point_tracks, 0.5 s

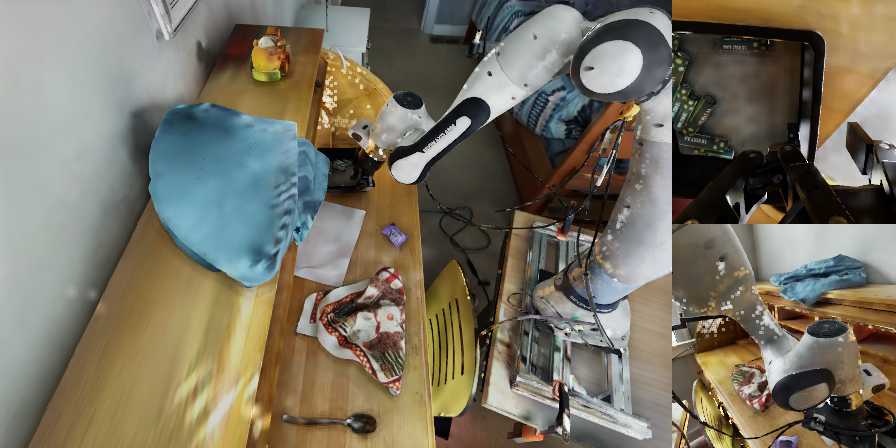R 61 -128 1066, -31 45 84, 17 89 -41, 35. Camera 887, 0 -56 -83
0: (370.5, 159.7, 0.965)
1: (353.7, 175.6, 1.077)
2: (357.2, 190.6, 1.055)

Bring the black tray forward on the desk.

0: (364.1, 164.6, 0.993)
1: (347.7, 179.2, 1.104)
2: (350.5, 193.6, 1.082)
